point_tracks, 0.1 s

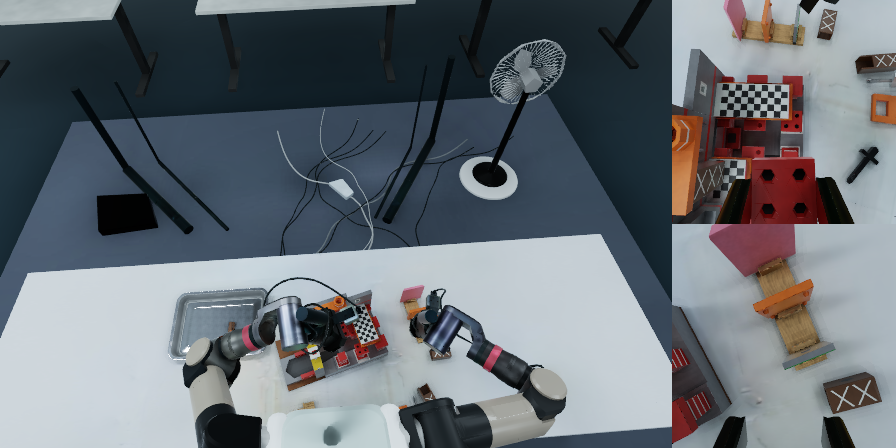R 289 343 1291, -1 26 96, 98 17 -4, 46. L 10 316 1161, 49 32 81, 38 76 -53, 40. Camera 1426, -2 -57 -82
0: (433.6, 328.7, 1.175)
1: (414.6, 327.2, 1.292)
2: (434.6, 330.8, 1.290)
10: (317.7, 327.3, 1.064)
11: (343.2, 340.9, 1.146)
12: (335.4, 322.6, 1.177)

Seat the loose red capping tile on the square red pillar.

0: (433.6, 328.8, 1.175)
1: (414.5, 327.2, 1.292)
2: (434.7, 330.9, 1.290)
10: (318.9, 330.9, 1.058)
11: (341.5, 339.3, 1.149)
12: (339.2, 333.0, 1.160)
